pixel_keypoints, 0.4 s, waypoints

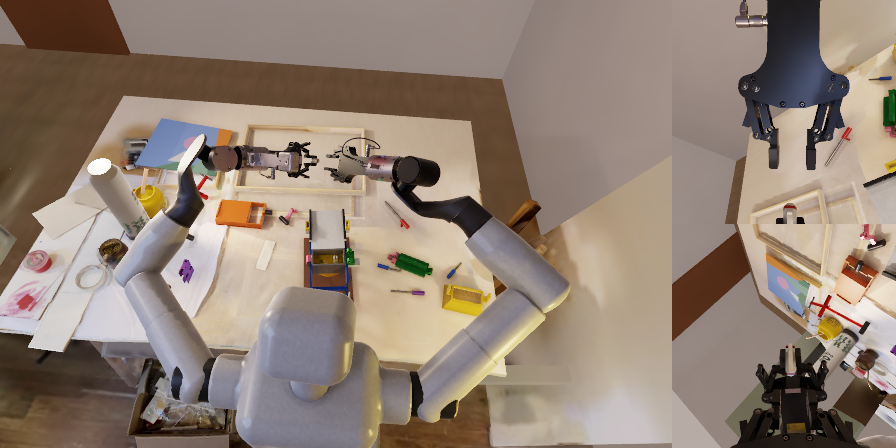R -11 -152 1021, -71 -17 68, -13 98 11, 24. L -65 -167 1077, 79 -7 61, -4 99 16, 12. Camera 1152, 3 -57 -82

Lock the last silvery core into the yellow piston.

R517412538484391533482421534 L435404500475412499476399501
